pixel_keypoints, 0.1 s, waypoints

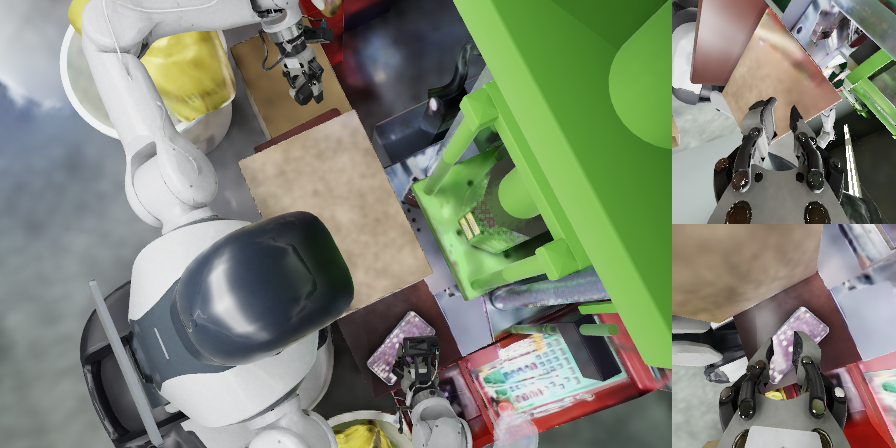R 156 270 1466, -19 -59 78, 98 -4 21, 26. L -47 -271 1426, 33 74 59, 82 9 -57, 16. Camera 1691, 0 -15 -99

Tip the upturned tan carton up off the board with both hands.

R586748501561684499578680498 L452243505480316505468318502
